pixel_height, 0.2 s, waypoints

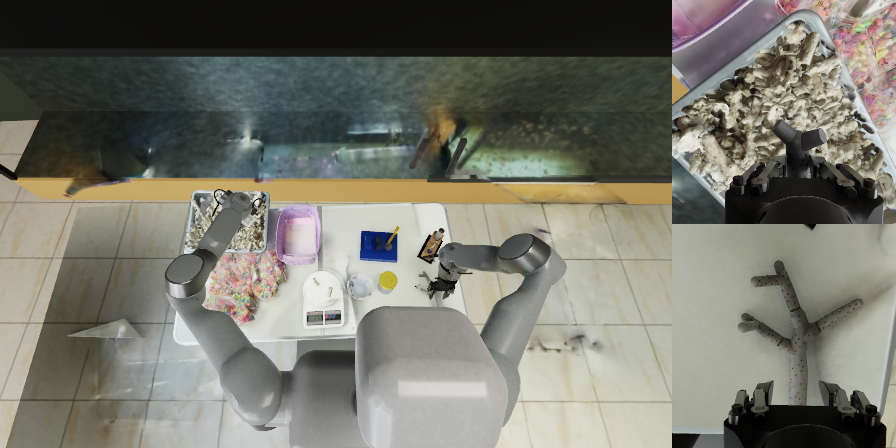R 394 1392 311, 0 97 -25, 100 1 4, 54. L -438 1271 591, -30 94 20, -53 1 -85, 26. Camera 1448, -1 91 42, 100 1 0

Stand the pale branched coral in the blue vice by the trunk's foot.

R438298057500500499501 L234225176499500500474
